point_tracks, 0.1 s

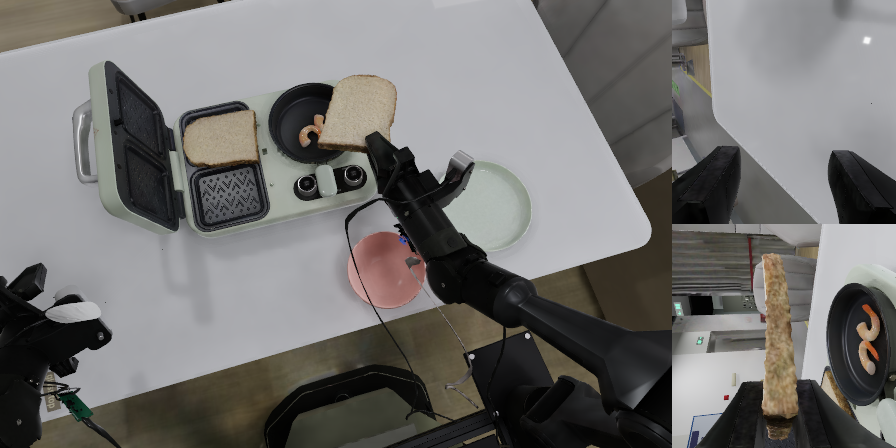R 57 -112 625, -45 -80 41, 7 42 91, 12. L -383 91 569, -29 -49 82, 22 80 55, 48. Camera 763, -1 -31 -95
0: (418.0, 212.0, 0.576)
1: (375.3, 141.2, 0.611)
2: (375.1, 153.7, 0.639)
10: (20.6, 359.9, 0.470)
11: (64.1, 310.2, 0.588)
12: (33.6, 273.6, 0.550)

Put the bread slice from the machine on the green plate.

0: (435.8, 215.4, 0.588)
1: (395.5, 146.5, 0.629)
2: (394.8, 159.0, 0.656)
10: (20.8, 359.9, 0.470)
11: (64.3, 310.4, 0.588)
12: (33.5, 273.3, 0.550)
